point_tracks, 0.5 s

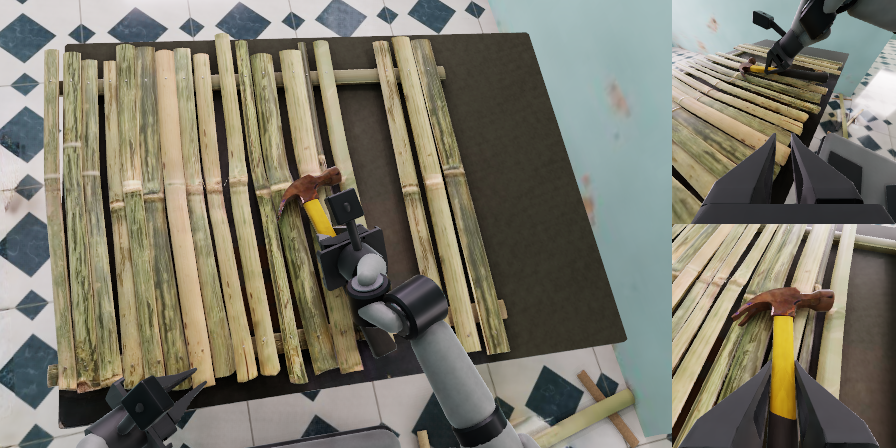R -11 21 882, -44 -35 83, 88 -36 31, 26. L -185 204 728, 63 -39 67, 64 75 -16, 18. Camera 870, 16 -35 -92
0: (365.3, 268.8, 0.782)
1: (315.8, 242.5, 0.874)
2: (341.4, 231.8, 0.889)
10: (110.4, 441.5, 0.647)
11: (202.4, 393.1, 0.724)
12: (184.8, 369.7, 0.731)

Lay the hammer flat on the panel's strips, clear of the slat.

0: (366.0, 268.0, 0.782)
1: (310.3, 244.2, 0.872)
2: (350.0, 227.8, 0.893)
10: (110.4, 441.5, 0.647)
11: (202.8, 393.7, 0.724)
12: (184.4, 369.2, 0.731)
